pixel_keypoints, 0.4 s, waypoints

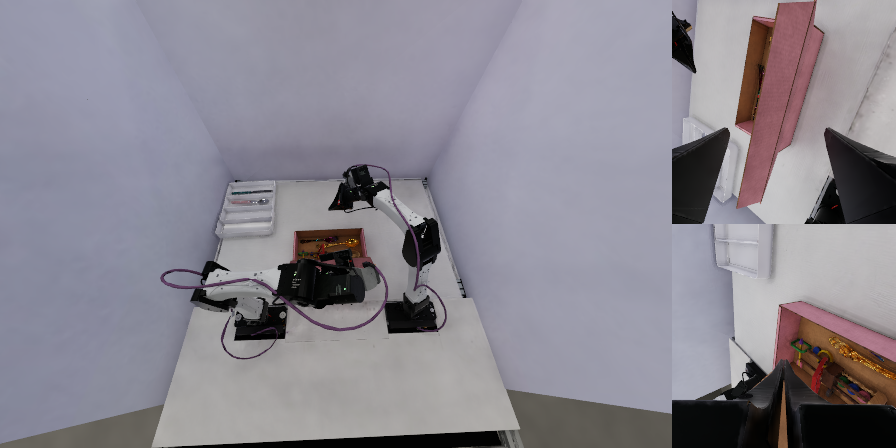R -21 -73 926, -75 9 66, 65 27 71, 0. L 12 141 666, 45 -16 88, 28 96 2, 87. Camera 957, 1 -54 -84

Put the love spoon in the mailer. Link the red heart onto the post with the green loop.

R516461494494465500497468499 L487613555503608567501559535
